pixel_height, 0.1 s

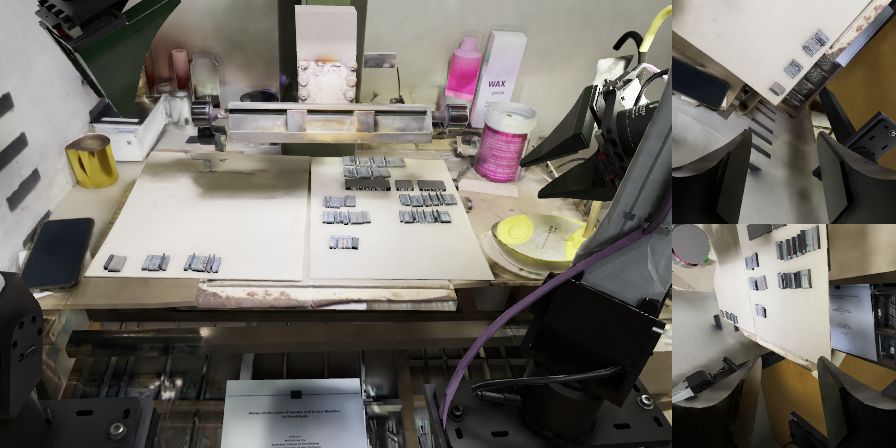R 260 306 529, -68 57 46, 60 80 -9, 46. L -207 200 475, 29 93 24, 65 0 -76, 54. Camera 416, 3 60 80, 100 -4 0

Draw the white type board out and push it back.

R531184092508502521499 L135102207502523498494
